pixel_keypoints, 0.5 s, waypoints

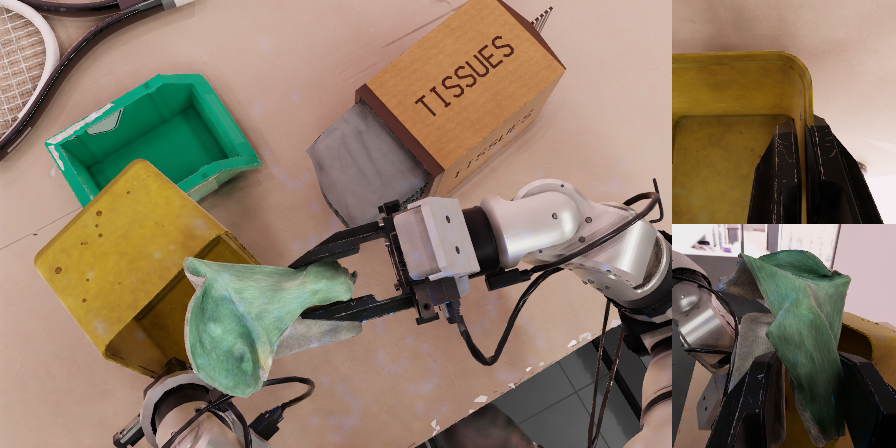R -18 45 586, -96 27 -3, -27 -95 15, 31. L -146 135 759, -28 -19 94, -72 69 -7, 2. Camera 840, 0 -25 -97

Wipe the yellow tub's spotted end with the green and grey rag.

R569473438401553474396510467 L358790551322703534338686535
